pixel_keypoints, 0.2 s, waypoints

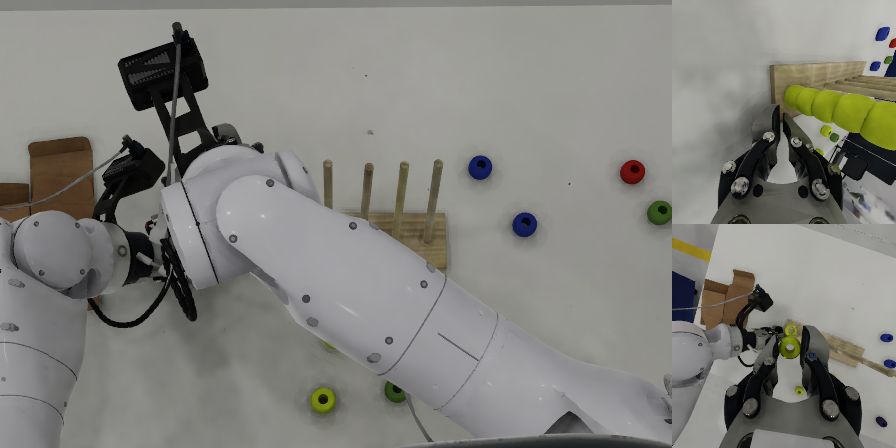R -121 -60 883, -23 -22 95, 93 -35 14, 28. L -147 38 1089, 62 1 78, 77 -22 -60, 0. Camera 1052, 0 -35 -94

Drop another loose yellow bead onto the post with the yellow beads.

R390438500358412501394393499 L296550500
